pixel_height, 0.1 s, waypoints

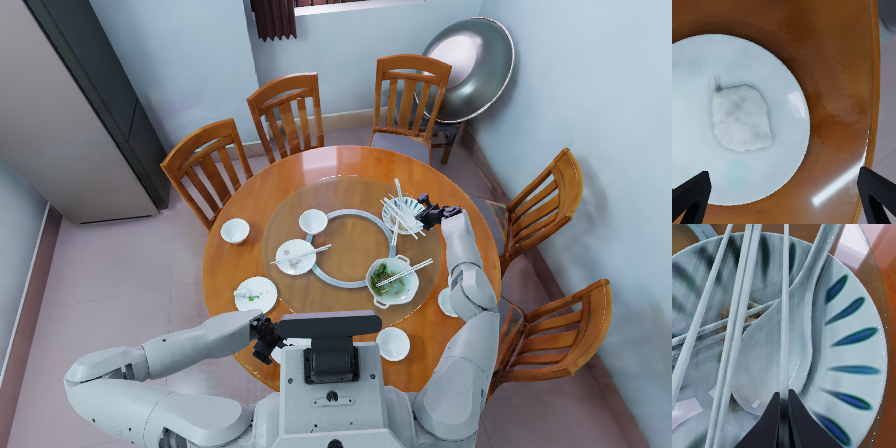R 352 1344 937, -47 72 50, 73 1 68, 5. L -200 1363 388, 17 98 -11, -52 0 -85, 89. Camera 1459, 0 83 56, 100 0 0

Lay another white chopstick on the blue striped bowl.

R417218111499499500495 L277349098500500499501
